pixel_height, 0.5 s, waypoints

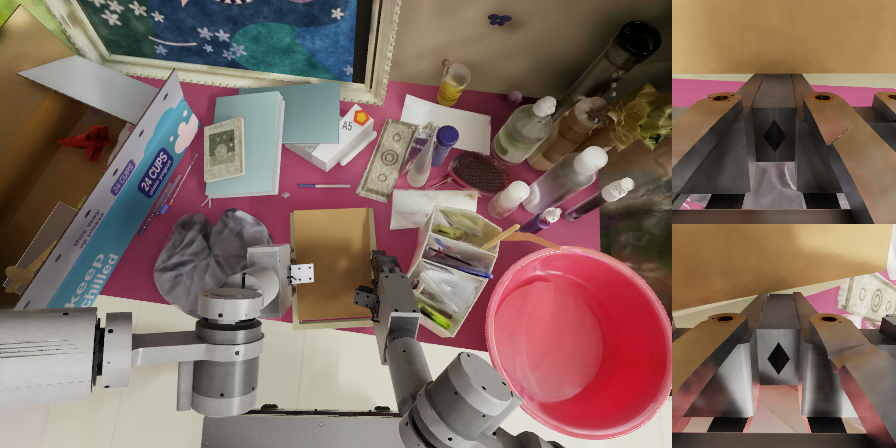R 67 728 141, -6 74 67, 9 -66 74, 0. L -89 727 130, 4 96 27, 4 27 -96, 0. Camera 775, -1 96 27, 100 1 0

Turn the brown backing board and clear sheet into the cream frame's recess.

R379262047503499500500 L290268045502501500500
